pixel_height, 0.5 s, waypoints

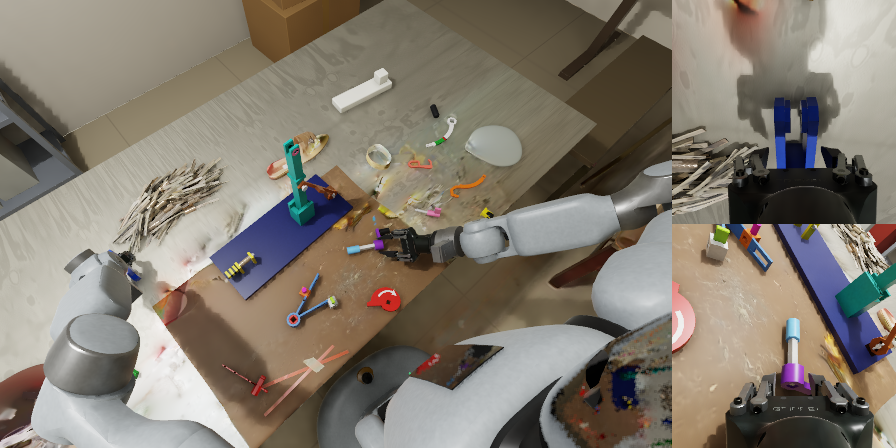R 129 937 384, -72 65 24, -22 -54 81, 40. L -612 940 318, -42 84 35, -63 0 -78, 64. Camera 960, 0 90 44, 100 0 0

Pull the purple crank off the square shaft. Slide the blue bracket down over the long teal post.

R380245024500500500460 L119268020501500500436
